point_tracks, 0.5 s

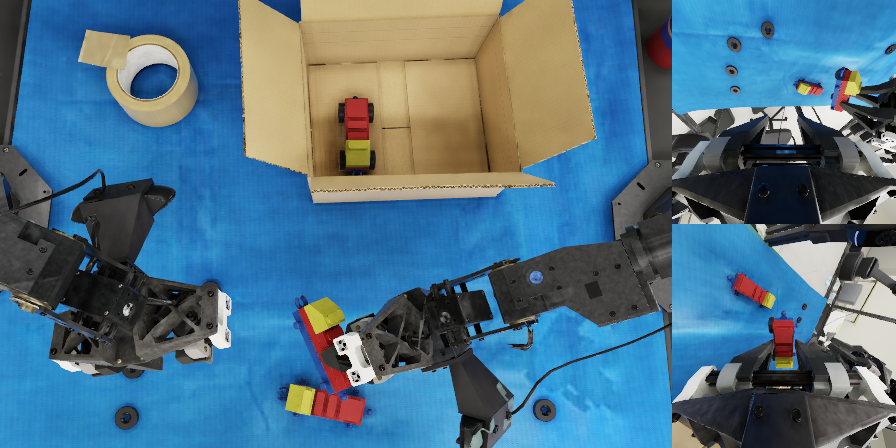R 7 135 629, -70 38 61, -60 15 -79, 31. L -150 128 583, 22 46 86, 97 -18 -15, 43. Camera 789, 2 -21 -98
0: (433.5, 320.1, 0.557)
1: (356.6, 344.8, 0.649)
2: (328.2, 360.3, 0.609)
10: (117.1, 314.1, 0.480)
11: (212.5, 350.0, 0.579)
12: (152.4, 359.6, 0.588)

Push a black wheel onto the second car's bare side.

0: (452.9, 329.5, 0.624)
1: (343.3, 351.6, 0.652)
2: (339.2, 352.7, 0.616)
10: (161.5, 275.5, 0.558)
11: (215.1, 308.7, 0.669)
12: (170.8, 275.8, 0.679)
